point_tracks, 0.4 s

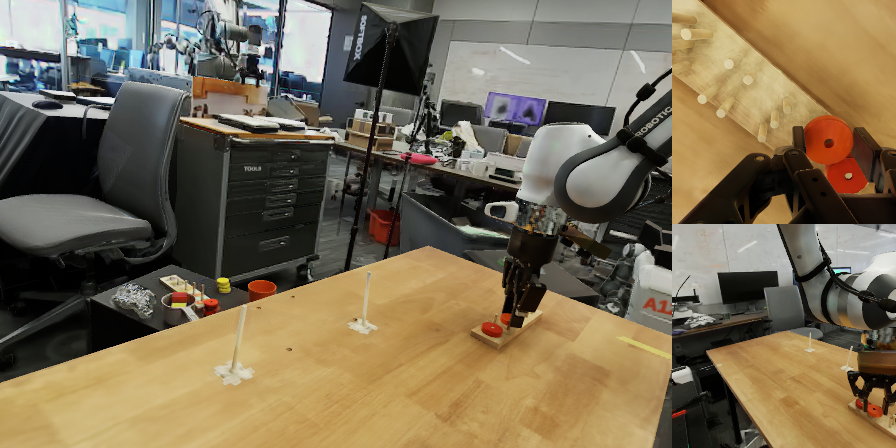R 324 168 795, -13 95 27, -7 27 -96, 36. Camera 385, 14 -95 -29
0: (529.0, 254.4, 0.762)
1: (507.9, 308.5, 0.822)
2: (517.9, 323.0, 0.768)

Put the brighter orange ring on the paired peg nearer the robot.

0: (527.6, 257.9, 0.765)
1: (510.0, 316.4, 0.806)
2: (513.6, 321.6, 0.787)
